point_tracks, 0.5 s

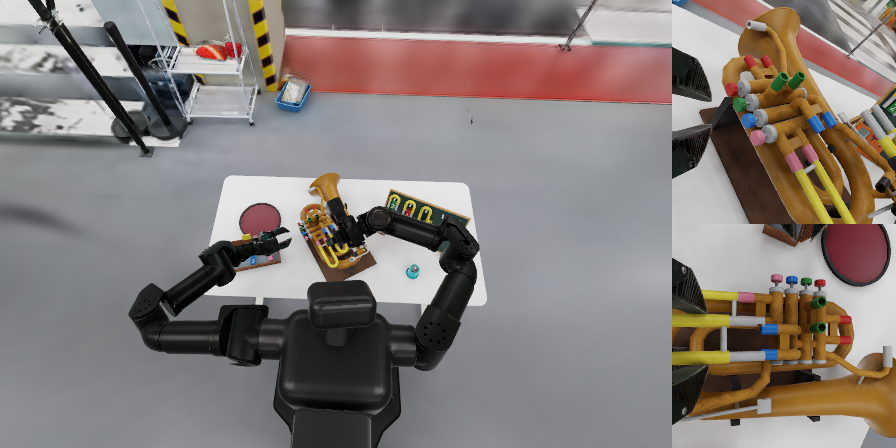R 5 56 1332, -20 13 97, 88 -42 23, 46. L -193 47 1413, 59 -22 78, 23 97 10, 24. Camera 1415, -1 -47 -88
0: (344.2, 235.5, 1.215)
1: (329.8, 242.4, 1.324)
2: (344.9, 235.0, 1.340)
10: (266.5, 243.3, 1.320)
11: (289.7, 240.8, 1.415)
12: (287.1, 230.4, 1.411)

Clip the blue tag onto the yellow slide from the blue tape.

0: (351.1, 236.7, 1.194)
1: (330.8, 240.3, 1.293)
2: (341.3, 232.7, 1.312)
10: (262.6, 250.0, 1.302)
11: (284.0, 245.3, 1.405)
12: (278.7, 235.9, 1.405)
